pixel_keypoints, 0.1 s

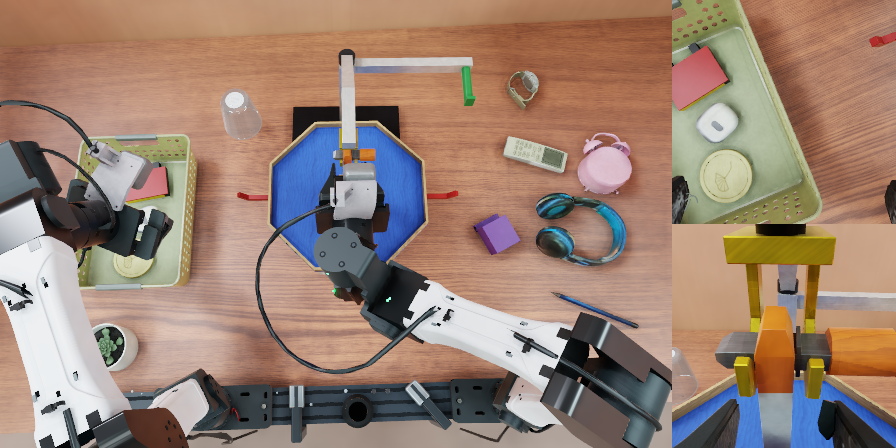R 21 -79 720, -3 -89 45, 100 -3 0, 44. L -291 -14 711, 18 -13 97, 93 35 -13, 93. Camera 895, -1 -32 -95

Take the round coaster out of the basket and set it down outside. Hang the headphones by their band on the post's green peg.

R517551493490442495536439494 L244494524332507522263476522
